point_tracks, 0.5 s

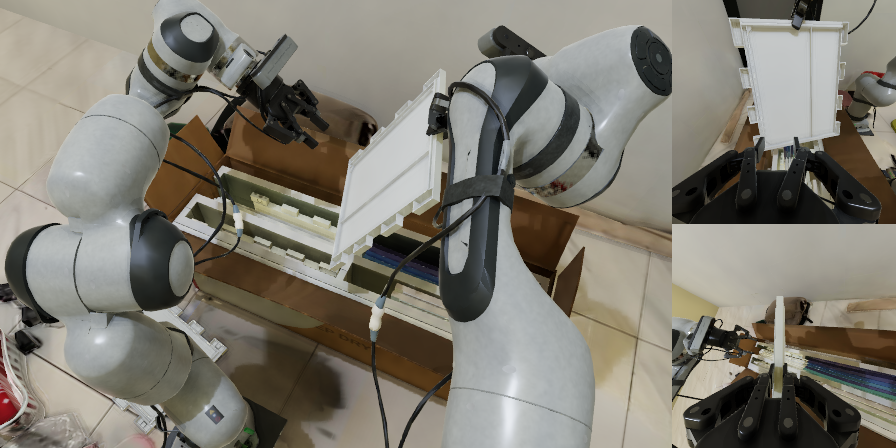R 164 -149 764, -37 0 93, 86 38 34, 17. L -36 -176 939, 75 59 30, -39 76 -52, 50. Camera 1282, 0 -57 -82
0: (487.9, 115.2, 0.652)
1: (429.2, 126.1, 0.758)
2: (447.2, 136.2, 0.770)
10: (269.8, 93.7, 0.903)
11: (310.3, 146.7, 0.921)
12: (325.1, 123.1, 0.957)

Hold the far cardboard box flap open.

0: (491.5, 104.7, 0.666)
1: (434.3, 124.5, 0.771)
2: (444.4, 127.3, 0.779)
10: (270.1, 78.5, 0.960)
11: (308.0, 128.7, 0.976)
12: (322.4, 107.4, 1.012)
